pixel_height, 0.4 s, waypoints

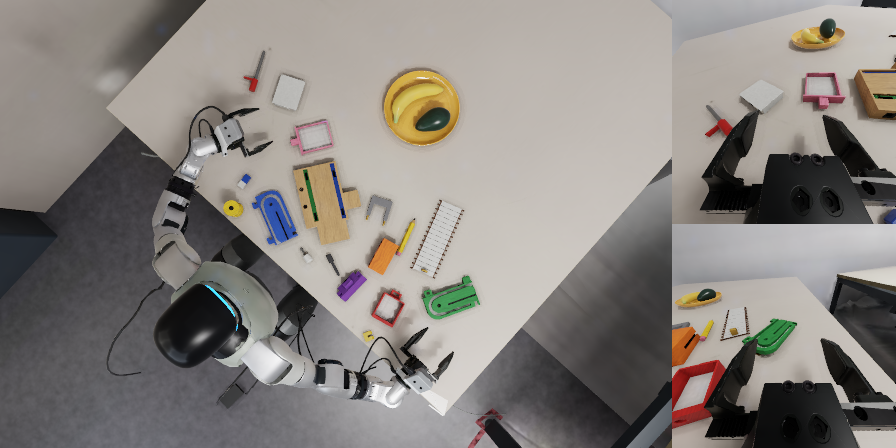R 252 1259 -246, 69 6 72, 72 4 -69, 82. L -188 1274 299, 86 32 41, 37 18 -91, 82. Camera 1327, 0 100 4, 100 0 0

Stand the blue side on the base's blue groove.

L273148075498552516500
